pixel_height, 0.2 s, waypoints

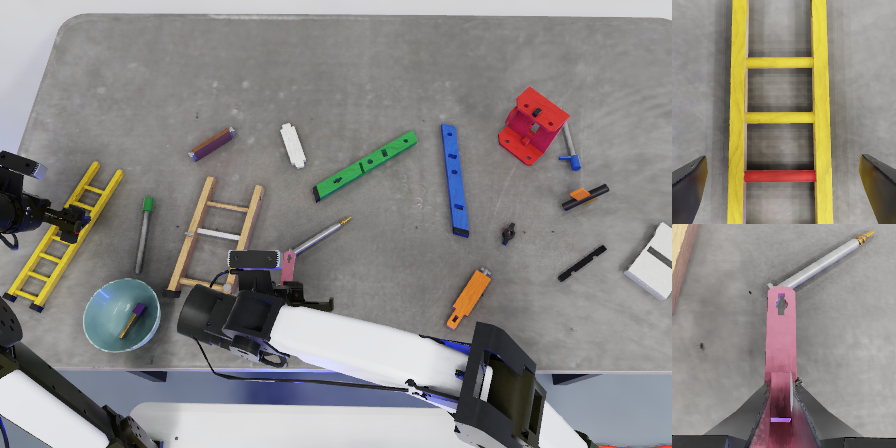R -82 745 227, 9 83 55, 100 -8 -4, 9. L -470 793 380, 15 88 44, 94 1 -34, 77. Camera 839, 0 91 41, 100 0 0

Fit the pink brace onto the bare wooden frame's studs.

R270281098484472499491 L065213046500500500501
